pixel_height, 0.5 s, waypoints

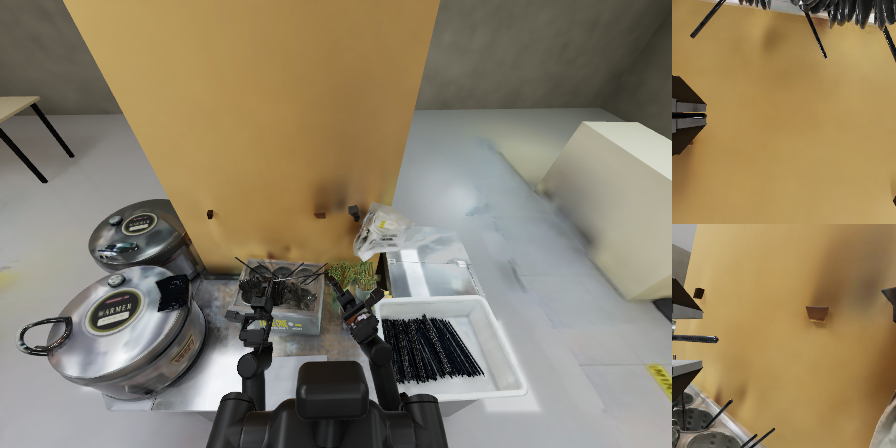R 14 886 562, -53 3 85, 22 97 10, 33. L -238 935 590, 9 -10 99, -20 -98 -8, 4. Camera 1317, 2 71 70, 100 -3 0

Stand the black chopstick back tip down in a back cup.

R332282431501500499499 L272283377502501497496
